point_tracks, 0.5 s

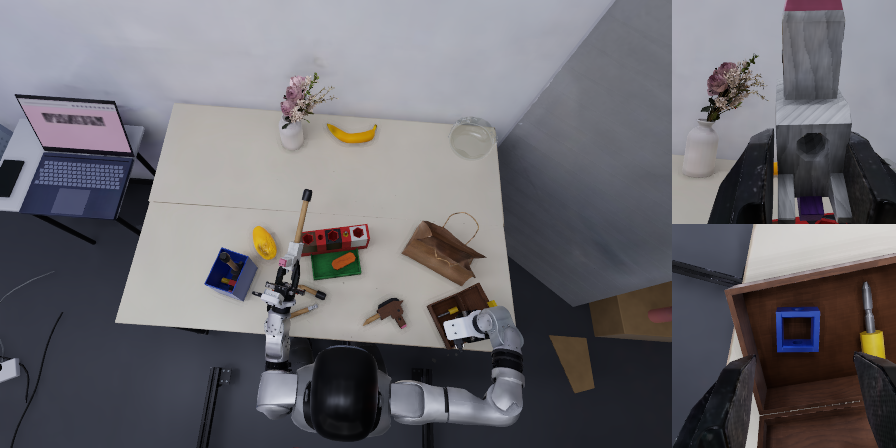R 349 293 1010, -17 38 91, -19 -92 35, 48. L -115 98 930, 22 -97 -8, 93 23 -29, 26. Camera 1124, 1 -35 -93
0: (484.5, 323.5, 0.901)
1: (465.1, 341.8, 0.998)
2: (457.5, 317.1, 1.022)
10: (281.6, 306.9, 0.939)
11: (299.4, 264.7, 0.923)
12: (283.4, 260.0, 0.936)

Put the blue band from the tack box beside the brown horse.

0: (480.5, 325.4, 0.940)
1: (461.1, 341.2, 1.039)
2: (454.9, 320.1, 1.059)
10: (281.6, 306.9, 0.939)
11: (294.8, 263.3, 0.927)
12: (287.8, 261.2, 0.933)
